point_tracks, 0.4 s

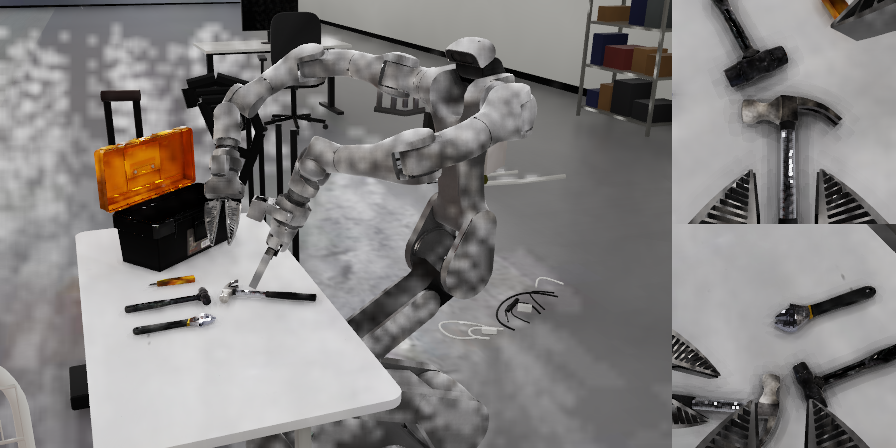R -294 40 1880, -2 96 -27, -100 -1 3, 36. L -201 138 1865, -44 83 35, 12 -34 93, 44. Base. Camera 824, 0 -94 -34
0: (223.7, 194.9, 1.913)
1: (231.7, 239.7, 1.879)
2: (210.1, 239.5, 1.881)
10: (276.1, 239.9, 1.822)
11: (259.5, 273.5, 1.895)
12: (253.9, 283.9, 1.835)
base: (0.000, 0.000, 0.000)

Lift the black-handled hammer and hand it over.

0: (223.7, 194.9, 1.913)
1: (231.9, 239.7, 1.879)
2: (210.0, 239.5, 1.881)
10: (277.1, 244.8, 1.829)
11: (260.8, 278.2, 1.902)
12: (255.2, 288.9, 1.842)
